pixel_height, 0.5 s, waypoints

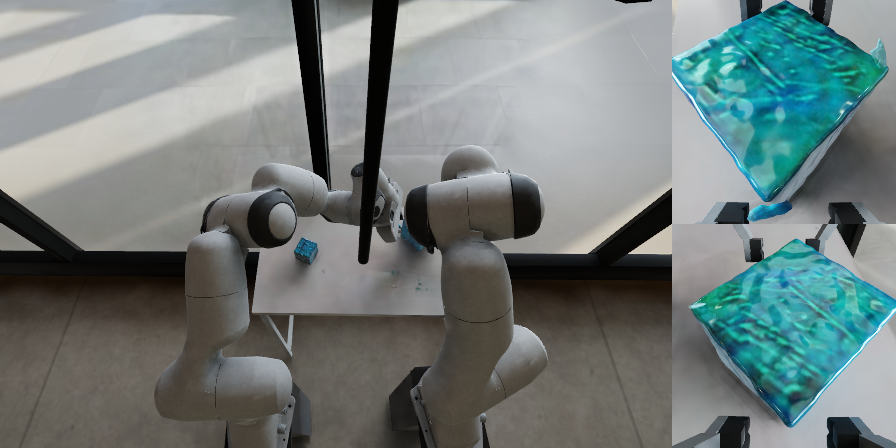R 322 1051 600, -48 87 10, 20 0 98, 38. L 182 1057 626, 46 88 -11, -19 -2 -98, 37. Camera 1132, -2 86 51, 100 3 0

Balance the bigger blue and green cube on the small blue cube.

R435228064499499496503 L408224065503500500503
